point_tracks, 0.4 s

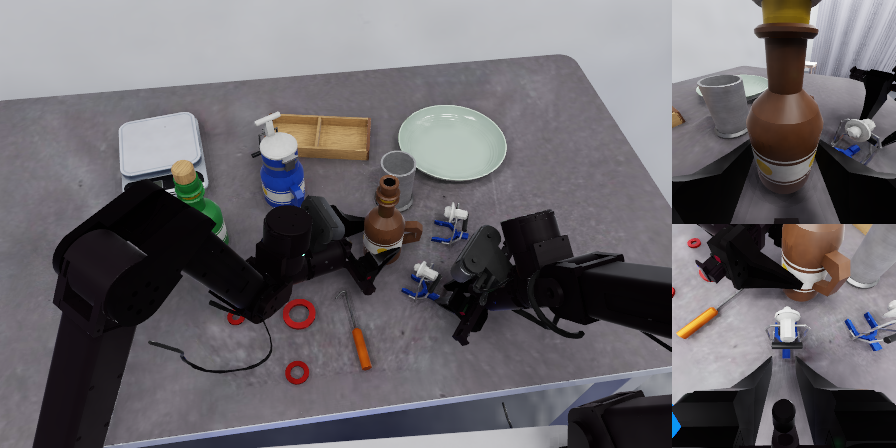R 166 106 775, -53 19 83, 55 -67 50, 28. L 73 22 818, 86 -23 46, 48 68 -55, 62. Camera 717, 0 -60 -80
0: (512.1, 288.4, 0.675)
1: (439.9, 307.5, 0.763)
2: (454.3, 283.5, 0.787)
10: (315.5, 258.1, 0.763)
11: (396.3, 256.5, 0.796)
12: (368.5, 220.3, 0.841)

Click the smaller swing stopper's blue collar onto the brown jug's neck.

0: (512.1, 288.4, 0.675)
1: (439.9, 307.3, 0.763)
2: (454.2, 283.6, 0.787)
10: (315.6, 264.6, 0.775)
11: (388.1, 252.9, 0.819)
12: (374.6, 234.8, 0.840)
